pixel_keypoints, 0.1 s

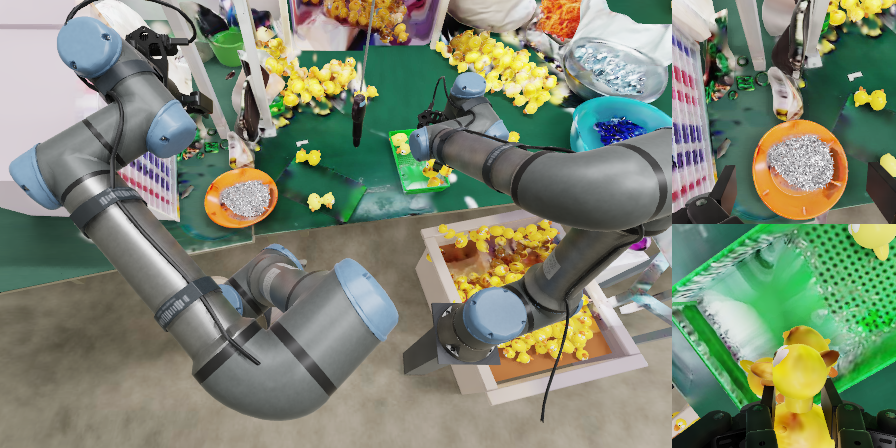R 320 -187 1130, 0 46 89, 40 -81 42, 33. L -325 -237 779, 0 -2 100, 100 -1 0, 88. Camera 1001, 0 -46 -89

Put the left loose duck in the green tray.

R589382491580423498581415486
